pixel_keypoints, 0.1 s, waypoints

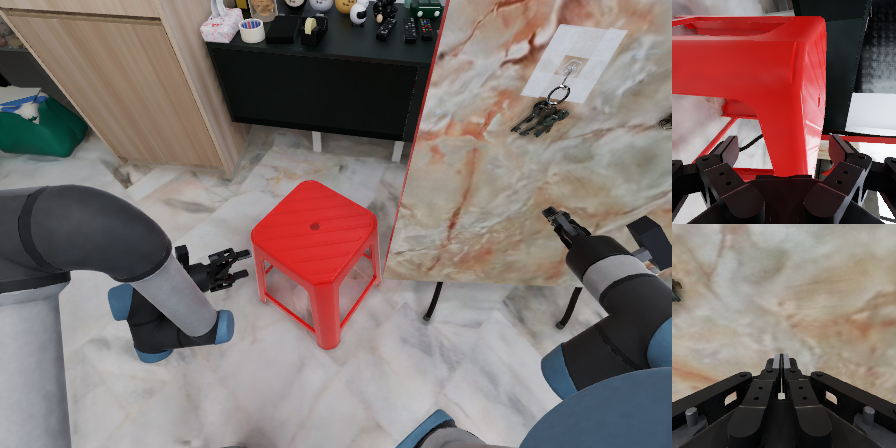R 410 -15 588, 3 -56 82, 72 59 38, 1. L -238 106 833, 80 -22 55, 29 -67 -69, 85. Camera 750, 0 -55 -83

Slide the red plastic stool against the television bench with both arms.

R704550544666496552670503546 L365580500414541496410576504
